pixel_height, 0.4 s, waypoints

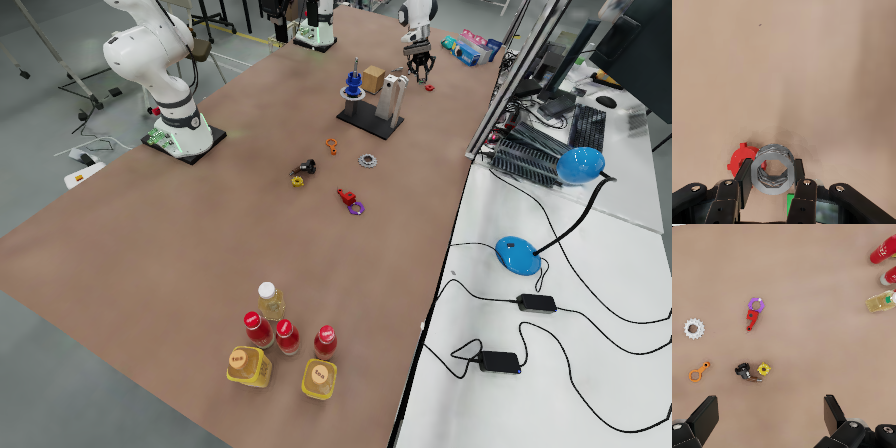R -57 236 598, 5 100 -5, -54 -1 -84, 90. L 483 721 1401, 29 91 -31, -87 38 32, 38. Camera 767, 5 83 56, 100 -6 0

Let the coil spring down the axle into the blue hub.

R298033532500500500499 L406064155513499512462
